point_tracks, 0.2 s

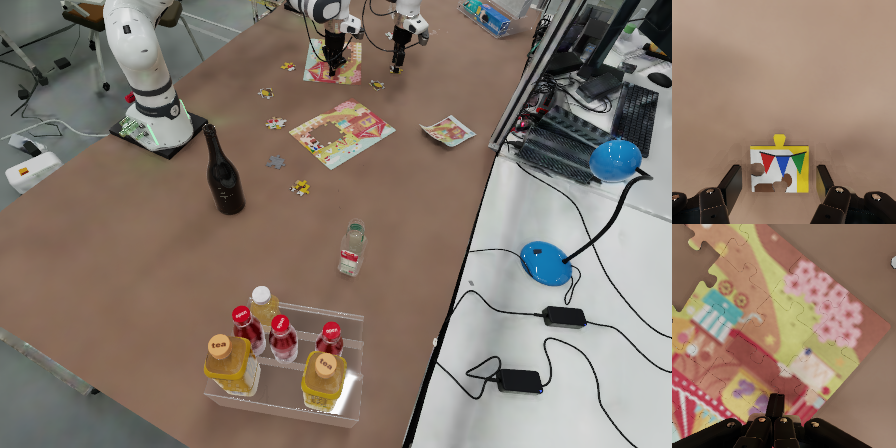R -15 -606 1440, -7 56 83, 59 69 -42, 0. L 249 -660 1505, -6 55 83, -2 83 -55, 66. Camera 873, 6 -56 -82
0: (334.3, 42.9, 1.341)
1: (330.8, 70.9, 1.444)
2: (333.8, 73.5, 1.435)
10: (401.6, 37.8, 1.405)
11: (396.3, 72.2, 1.481)
12: (394.8, 60.0, 1.529)

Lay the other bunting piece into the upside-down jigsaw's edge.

0: (333.7, 42.7, 1.340)
1: (330.3, 70.7, 1.443)
2: (333.2, 73.3, 1.435)
10: (401.6, 39.4, 1.410)
11: (396.3, 73.6, 1.486)
12: (394.8, 61.4, 1.533)
